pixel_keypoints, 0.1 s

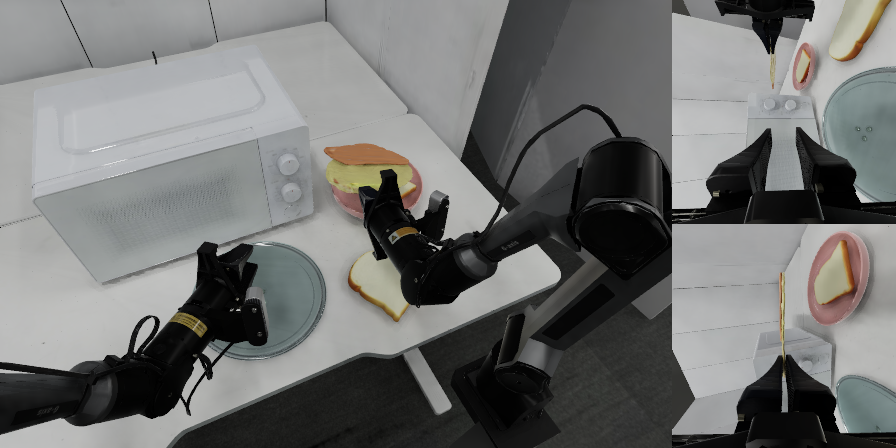R 53 -51 733, -33 -58 74, -2 79 61, 3. L -135 55 650, 34 -58 75, 5 80 60, 30. Camera 727, 0 -64 -77

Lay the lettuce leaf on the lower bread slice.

R562538467522470468521483464 L366641500414570498408537503
